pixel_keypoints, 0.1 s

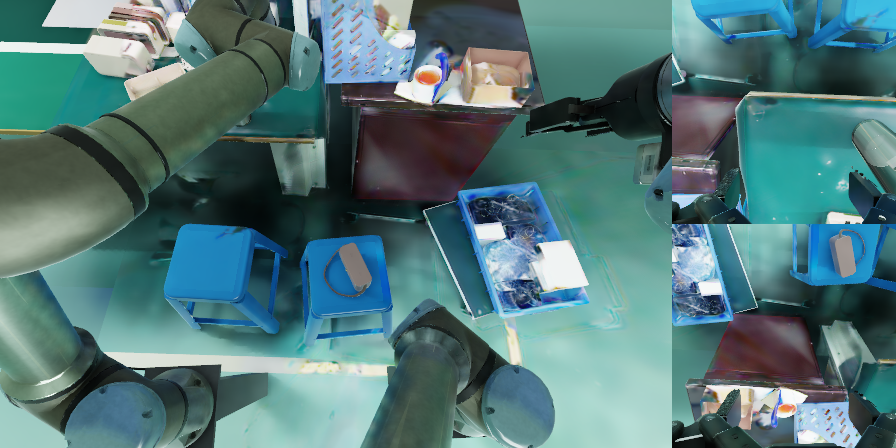R 321 -137 465, -5 -8 100, -100 3 -5, 88. L -146 -356 788, 4 15 99, -100 1 4, 87. Camera 793, 1 -39 -92

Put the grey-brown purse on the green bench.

L472308621457351601498344602
